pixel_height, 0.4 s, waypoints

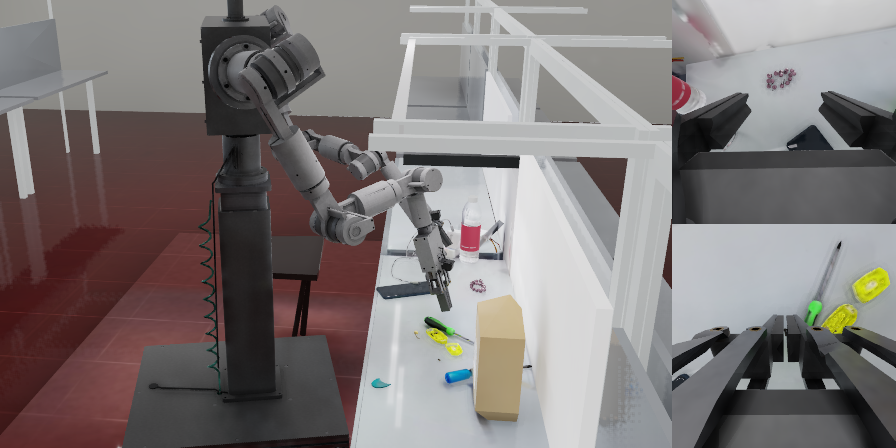R 290 874 1779, 29 95 -12, -42 1 -91, 3. L 324 823 2028, 58 79 -19, -31 0 -95, 74. Base. Camera 936, 0 34 94, 100 0 0

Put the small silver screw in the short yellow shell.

R459324062499451501498 L447251113
